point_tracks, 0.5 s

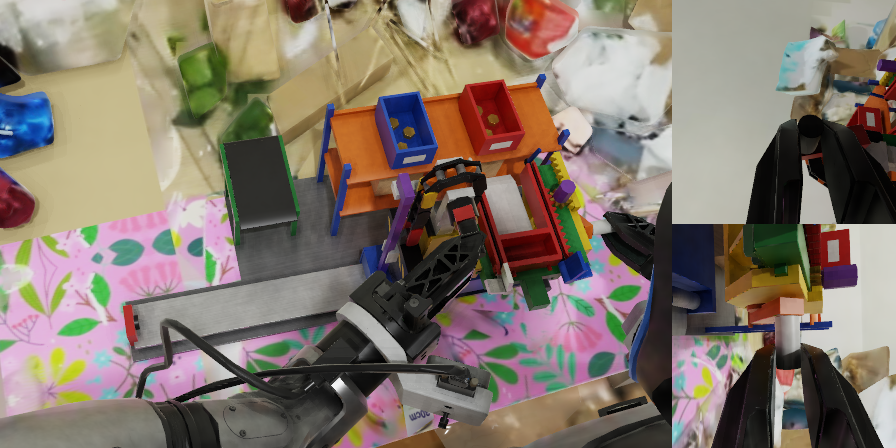R 252 2 707, -71 -58 41, 7 -63 -77, 12. L 96 18 553, 73 -64 25, 5 41 91, 12. Camera 715, 10 -45 -89
0: (733.5, 308.6, 0.658)
1: (606.8, 237.7, 0.720)
2: (619.1, 215.3, 0.695)
10: (349.1, 363.4, 0.523)
11: (469.1, 256.9, 0.567)
12: (474.1, 239.8, 0.538)

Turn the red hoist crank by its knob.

0: (737.3, 305.9, 0.654)
1: (611.7, 230.3, 0.711)
2: (623.2, 211.3, 0.689)
10: (334.1, 371.8, 0.528)
11: (452.9, 264.0, 0.572)
12: (456.8, 249.8, 0.546)
